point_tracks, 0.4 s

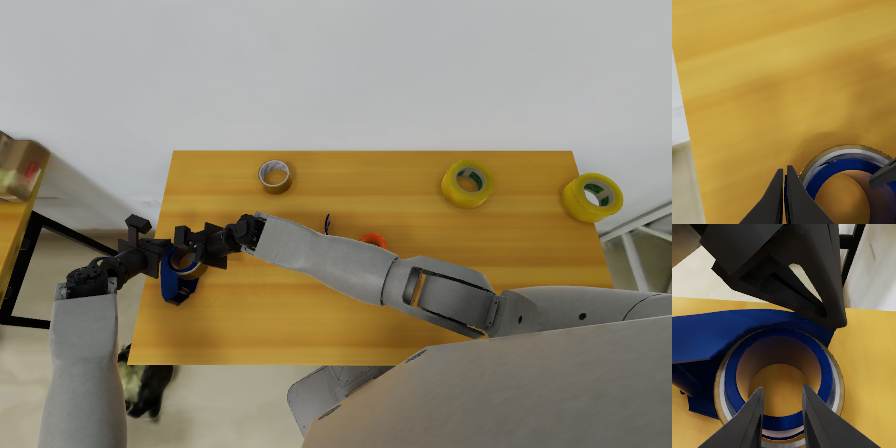R -357 76 821, -85 27 45, -10 -92 38, 24. L -421 48 823, 26 -35 90, 93 33 -14, 3. Base. Head -29 68. Camera 852, 0 -37 -93
0: (225.8, 242.6, 0.768)
1: (191.2, 263.2, 0.813)
2: (192.4, 246.2, 0.830)
10: (126.3, 265.8, 0.715)
11: (170.2, 244.7, 0.821)
12: (162.3, 241.7, 0.824)
base: (0.000, 0.000, 0.000)
head: (-0.513, 1.193)

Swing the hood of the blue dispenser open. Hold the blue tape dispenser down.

0: (225.9, 241.9, 0.768)
1: (191.3, 262.6, 0.814)
2: (192.5, 245.5, 0.830)
10: (121.5, 270.3, 0.710)
11: (160.2, 246.2, 0.819)
12: (152.5, 244.8, 0.820)
base: (0.000, 0.000, -0.001)
